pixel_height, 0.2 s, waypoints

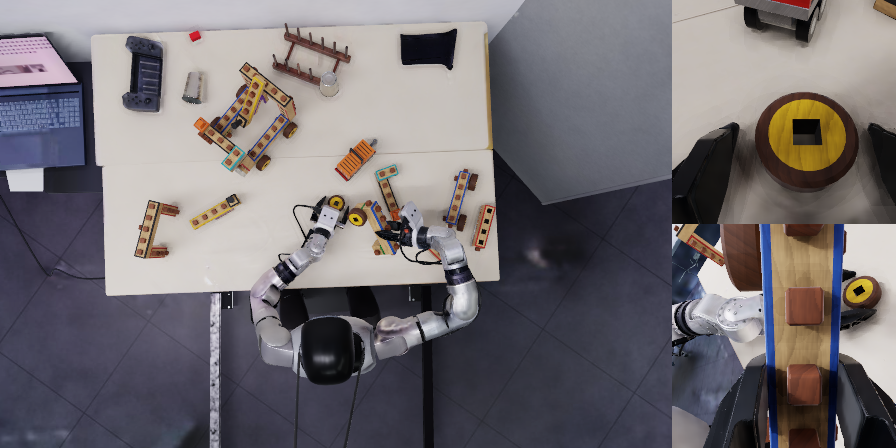R 125 1323 47, -87 46 17, 45 61 65, 31. L 0 1489 127, 34 51 79, 92 0 -39, 71. Camera 1505, 0 100 5, 100 0 0

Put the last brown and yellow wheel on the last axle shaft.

R382229182500500500469 L335203014501500501459
